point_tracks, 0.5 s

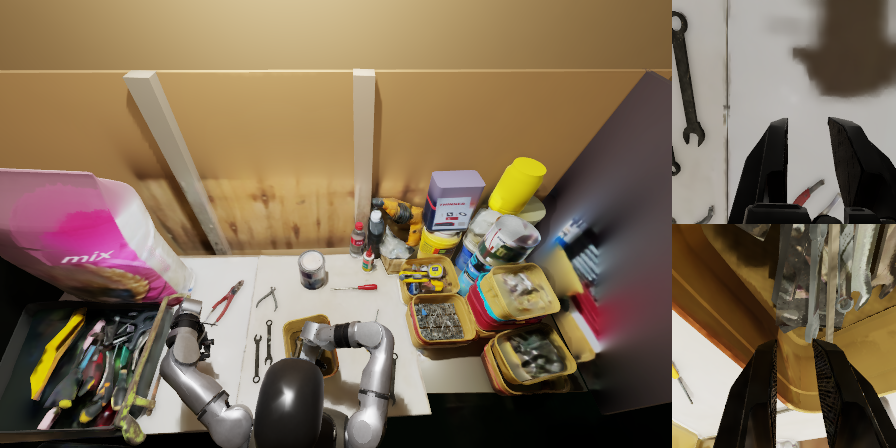R -55 388 919, 4 51 86, -94 -26 20, 18. L -408 397 863, 1 78 62, -99 10 -11, 21. Camera 1051, 2 -66 -75
0: (315.4, 336.3, 0.816)
1: (324.8, 344.4, 0.916)
2: (313.9, 340.4, 0.923)
10: (189.9, 332.0, 0.788)
11: (196.1, 354.1, 0.861)
12: (210.1, 352.1, 0.865)

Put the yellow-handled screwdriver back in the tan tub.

0: (337.5, 327.5, 0.828)
1: (345.6, 339.6, 0.922)
2: (331.5, 334.3, 0.933)
10: (189.9, 332.0, 0.788)
11: (196.2, 354.1, 0.861)
12: (210.0, 352.1, 0.865)
